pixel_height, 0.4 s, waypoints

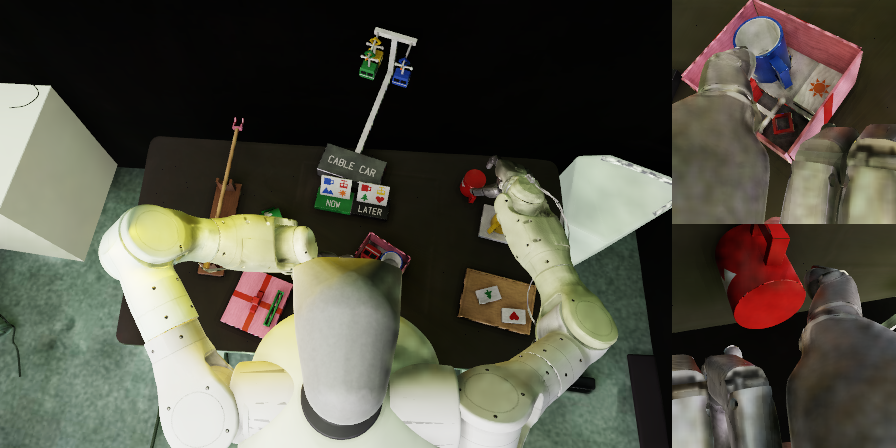R 383 1230 570, -31 93 22, -60 -1 -80, 74, tips -41 -54 204, -40 -139 204, -16 -76 100, 4 -80 92, 22 -87 79. L 24 1180 295, 94 34 2, -27 77 -57, 74, tips -45 64 199, -44 152 197, -12 79 98, 5 80 91, 25 86 80. Camera 1310, -1 94 34, 100 1 0

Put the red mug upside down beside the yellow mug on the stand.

R477184048500500498502t500500500m500500500 L352277130500500500502t500500500i500500500
